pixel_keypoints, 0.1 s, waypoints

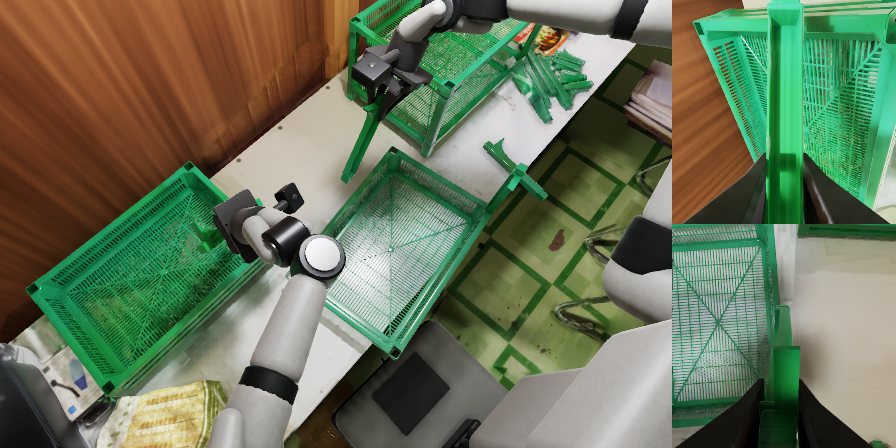R 71 -193 706, -33 67 67, -75 -62 25, 20. L -189 7 717, -57 4 82, 45 85 27, 20. Camera 861, 0 -40 -92

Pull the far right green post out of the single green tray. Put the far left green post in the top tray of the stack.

R572249505542354495533344488 L405497515388509516380497523
